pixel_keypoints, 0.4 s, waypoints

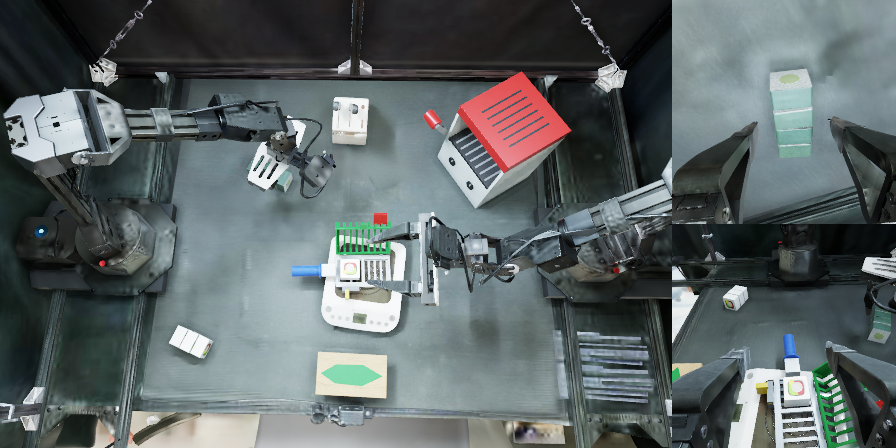R 63 64 826, -97 5 24, 3 -95 31, 62. L -128 -114 1012, -9 26 96, -47 84 -27, 60. Camera 990, 0 -30 -95

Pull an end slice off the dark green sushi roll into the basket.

R608551500537594500537519502 L428390543427448538444407536
